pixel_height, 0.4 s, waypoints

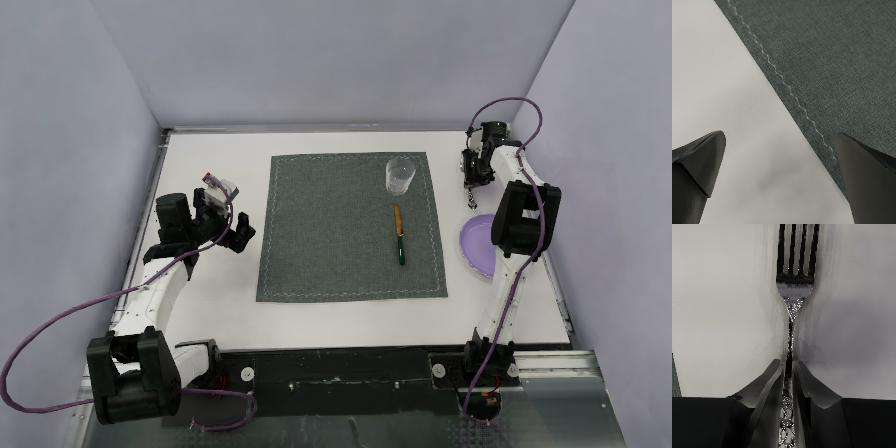R 404 922 690, 1 89 45, 100 -2 3, 6. L -236 809 480, 48 48 74, 84 -1 -54, 91. Camera 953, 1 86 51, 100 -1 0

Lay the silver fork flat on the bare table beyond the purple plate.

R470182024503498503494 L236222144500500500501
